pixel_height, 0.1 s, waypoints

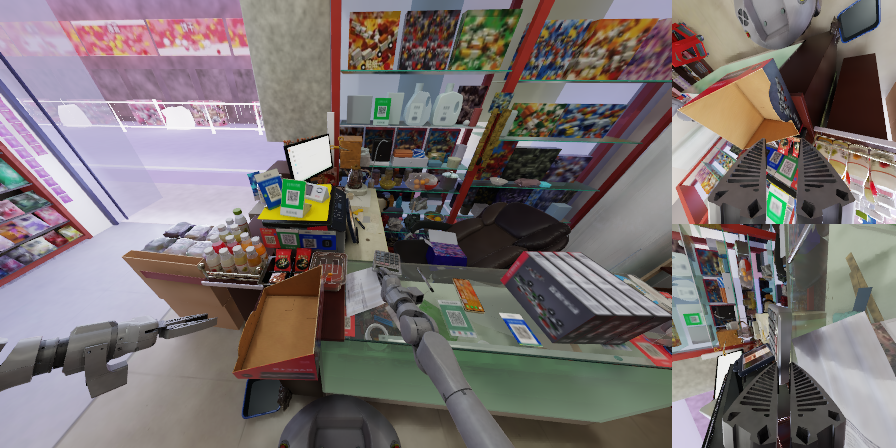R 202 666 561, -10 37 92, -9 92 -38, 19. L -376 551 282, 60 57 56, -80 43 41, 58. Base. Camera 743, 0 58 81, 100 -1 0

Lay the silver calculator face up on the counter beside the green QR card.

R383274077500500500481 L206320191500500500502 B500500500
